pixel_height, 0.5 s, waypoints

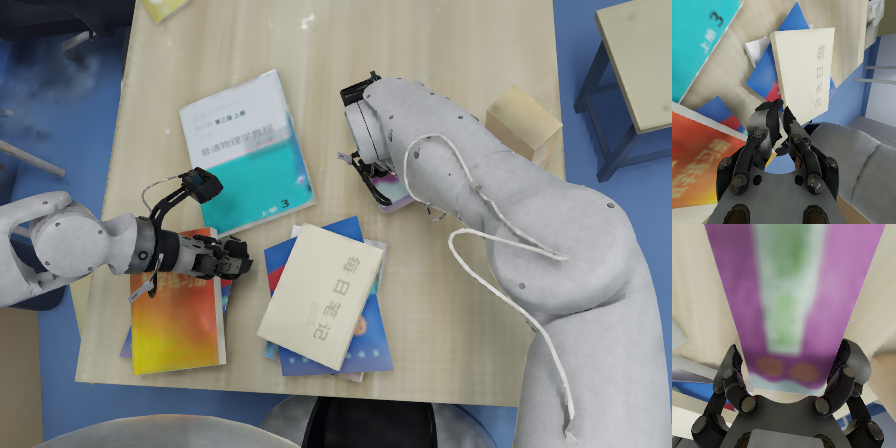R -82 852 330, -7 98 17, 94 1 33, 120. L -307 748 149, 61 79 -2, 70 -55 -45, 0. Camera 869, -21 94 25, 98 22 0

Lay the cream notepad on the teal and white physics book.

R399161025500500500501 L244264121500500500500
